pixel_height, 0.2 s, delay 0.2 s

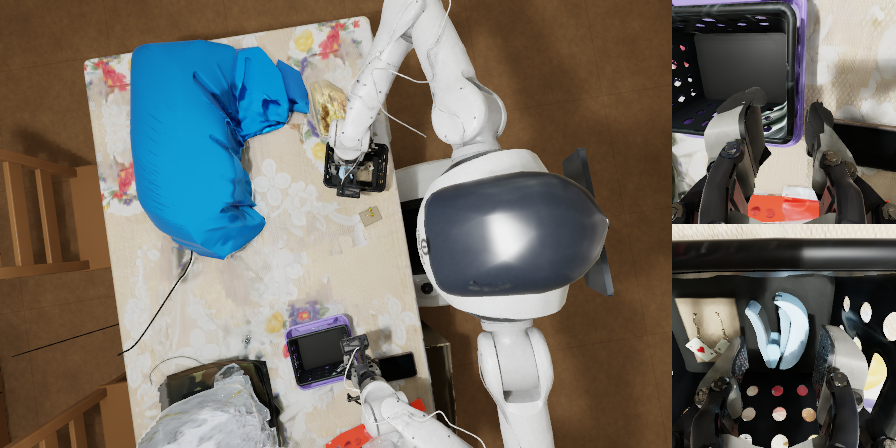R 27 1314 223, -2 98 -20, -100 0 10, 53. L 50 1204 -325, -26 92 29, 95 19 25, 28. Camera 1348, 0 100 4, 100 0 0

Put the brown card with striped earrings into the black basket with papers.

R346168047500500499501 L355356143500500500499
